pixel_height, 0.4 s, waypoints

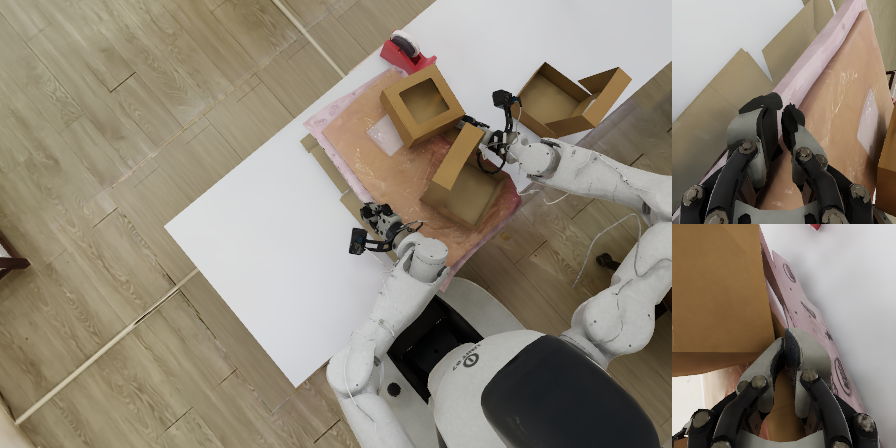R 329 1317 404, -69 49 54, 65 75 14, 0. L 82 1321 178, -54 56 63, 9 -71 70, 0. Camera 1420, 0 100 10, 100 0 0

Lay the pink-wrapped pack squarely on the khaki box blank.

R441133109498495505500 L371201110504508496500
